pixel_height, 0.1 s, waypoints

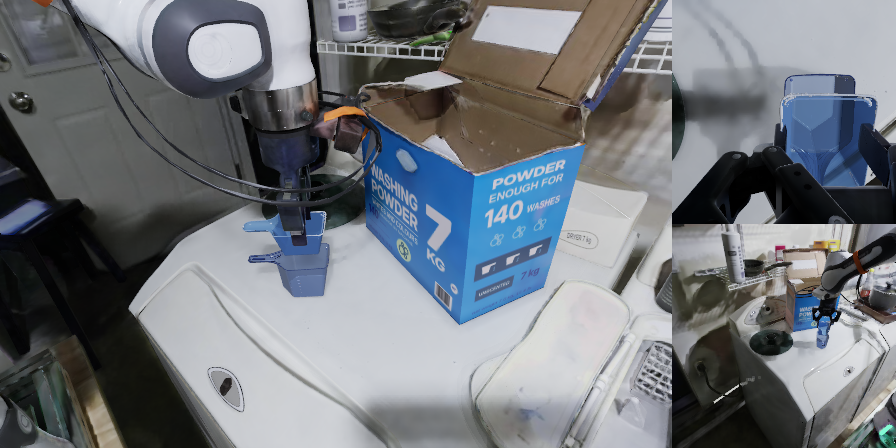R -79 323 466, -1 100 2, -3 2 -100, 57. Camera 441, -5 57 82, 100 9 0

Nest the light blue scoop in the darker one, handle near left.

R303229119498499499460
